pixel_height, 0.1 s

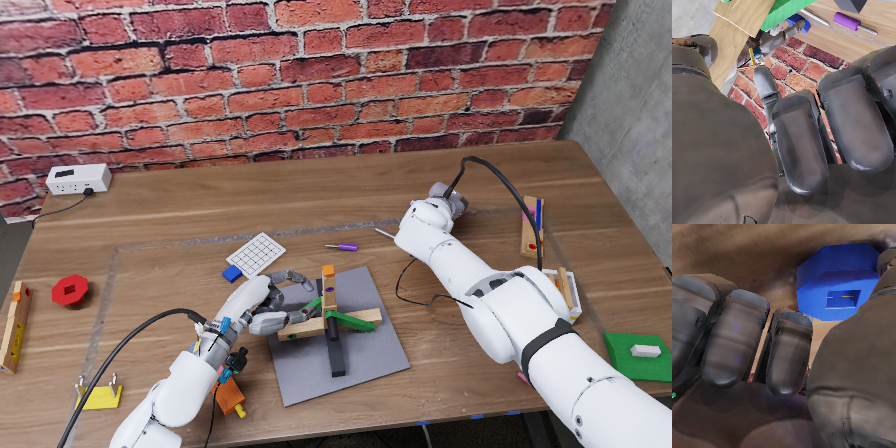R 215 859 764, -15 96 22, -84 -1 -55, 59, tips -65 -132 232, -63 -204 233, -26 -147 132, -5 -150 127, 11 -158 120. L -48 740 447, 85 50 15, -17 0 98, 32, tips -74 147 217, -72 188 217, -34 149 119, -14 153 120, 4 157 115. Camera 873, 0 76 65, 100 0 0

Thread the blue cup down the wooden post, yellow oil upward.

R424210028500502503457i500500500m500500500r500500500l500500500 L310300133500500500503i500500500m500500500l500500500
